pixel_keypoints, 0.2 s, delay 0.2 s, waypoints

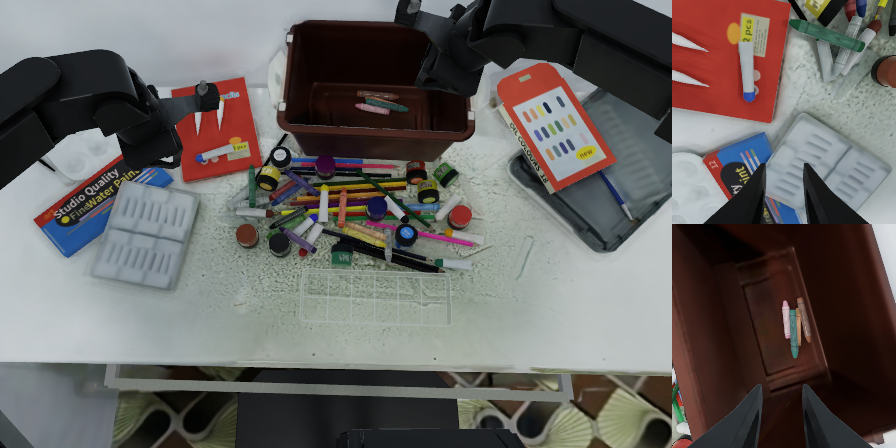R 127 -213 674, -40 7 92, 32 -92 20, 27. L -239 -99 679, 8 29 95, 39 87 -30, 25. Camera 731, 1 -33 -94

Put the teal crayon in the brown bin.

R663229476596304479606257480 L294333502341418500331377503
